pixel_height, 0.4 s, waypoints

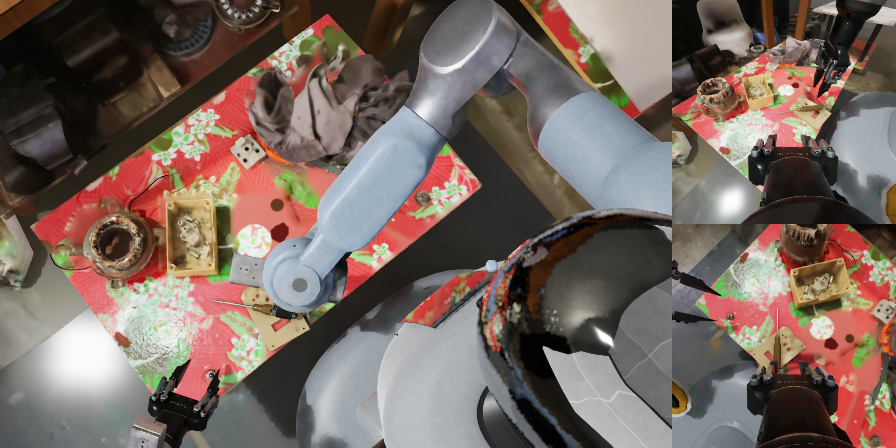R -86 1213 145, -13 99 3, 18 -1 98, 41. L -216 1198 23, 20 75 64, 95 1 -31, 49. Camera 1287, 0 98 21, 100 0 0

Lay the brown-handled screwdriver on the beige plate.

R304278102500499500501 L203369089500500500501
